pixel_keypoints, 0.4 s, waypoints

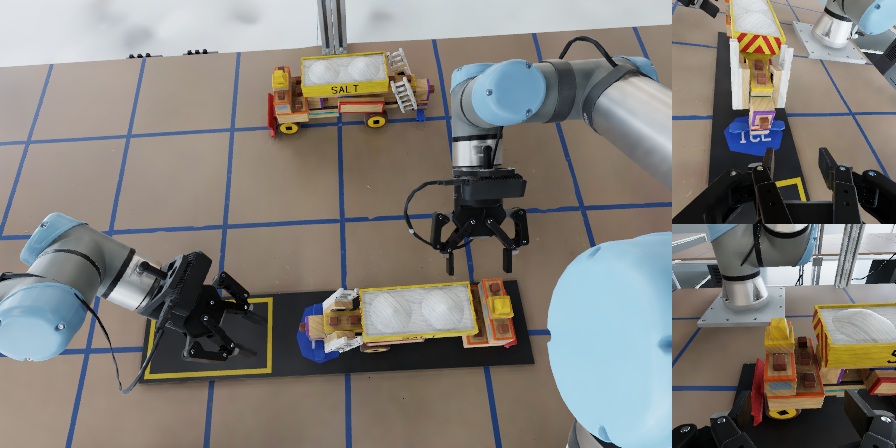R 233 81 706, 6 99 15, -100 5 4, 88. L -129 177 680, 75 50 43, -19 78 -59, 50. Camera 807, -6 -39 -92

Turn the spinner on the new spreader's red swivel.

R642456492677564492610568492 L351619500412701498426635502
